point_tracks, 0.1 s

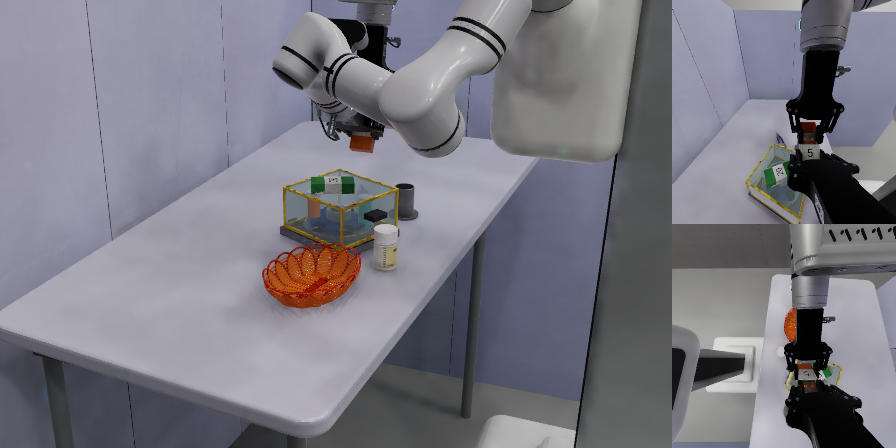R 51 -186 1343, -7 97 22, -95 -13 29, 29. L 44 -150 1338, 26 19 94, 95 13 -29, 36. Camera 592, 1 -92 -39
0: (372.6, 35.4, 1.317)
1: (381.5, 111.8, 1.336)
2: (352.6, 109.1, 1.350)
10: (344.5, 107.8, 1.225)
11: (379.7, 133.5, 1.330)
12: (346.9, 130.2, 1.346)

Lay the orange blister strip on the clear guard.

0: (373.2, 32.2, 1.318)
1: (380.3, 108.5, 1.337)
2: (354.8, 106.1, 1.350)
10: (344.4, 107.6, 1.225)
11: (377.9, 133.1, 1.331)
12: (348.8, 130.1, 1.345)
